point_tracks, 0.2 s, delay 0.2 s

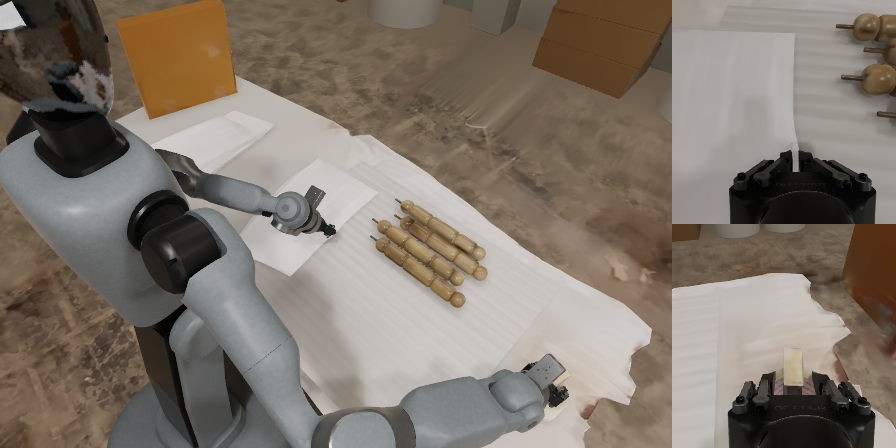R 500 353 1013, 64 15 76, 53 63 -57, 45. L -8 24 1403, 37 19 91, 78 46 -42, 9. Camera 1077, -1 -66 -75
0: (539.8, 385.6, 0.923)
1: (543.9, 367.5, 1.032)
2: (566.9, 390.9, 0.995)
10: (318.1, 224.2, 1.293)
11: (337.1, 233.6, 1.397)
12: (330.1, 229.4, 1.409)

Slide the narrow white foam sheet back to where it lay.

0: (539.0, 386.4, 0.918)
1: (542.9, 367.9, 1.027)
2: (566.4, 392.0, 0.989)
10: (317.0, 221.8, 1.289)
11: (335.8, 231.3, 1.392)
12: (330.9, 228.4, 1.401)
